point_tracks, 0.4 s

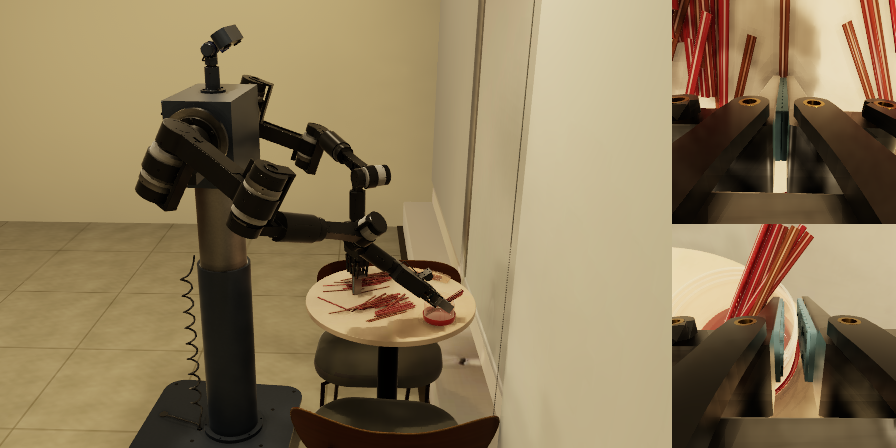R 299 221 1818, 74 53 42, 28 33 -90, 9. L 63 197 2019, 0 94 34, 43 30 -85, 0. Camera 891, 0 -94 -34
0: (415.6, 283.9, 1.768)
1: (444.0, 303.3, 1.831)
2: (448.4, 307.9, 1.805)
10: (357.0, 252.3, 1.978)
11: (358.3, 290.5, 2.010)
12: (355.2, 288.0, 2.027)

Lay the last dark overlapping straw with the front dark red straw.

0: (415.6, 284.0, 1.768)
1: (444.4, 303.9, 1.829)
2: (448.0, 307.6, 1.808)
10: (356.2, 247.6, 1.974)
11: (357.5, 286.0, 2.006)
12: (354.5, 283.4, 2.023)
